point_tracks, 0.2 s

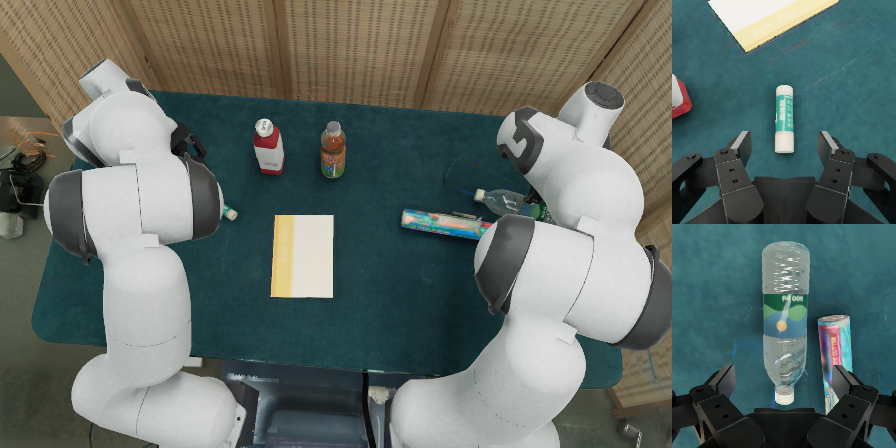R 451 -94 1166, -2 39 92, -32 87 -38, 85. L -336 -105 1214, 44 61 65, -58 75 -31, 59. Camera 1188, 1 -38 -93
0: (553.5, 156.7, 1.055)
1: (535.5, 164.4, 1.186)
2: (527.6, 202.7, 1.146)
10: (162.9, 144.5, 1.136)
11: (185.1, 192.4, 1.202)
12: (207.1, 168.5, 1.227)

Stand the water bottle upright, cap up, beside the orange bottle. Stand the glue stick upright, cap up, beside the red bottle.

0: (553.0, 157.4, 1.055)
1: (535.1, 165.0, 1.186)
2: (527.2, 203.3, 1.146)
10: (163.0, 143.6, 1.139)
11: (185.2, 191.4, 1.205)
12: (207.0, 167.7, 1.230)
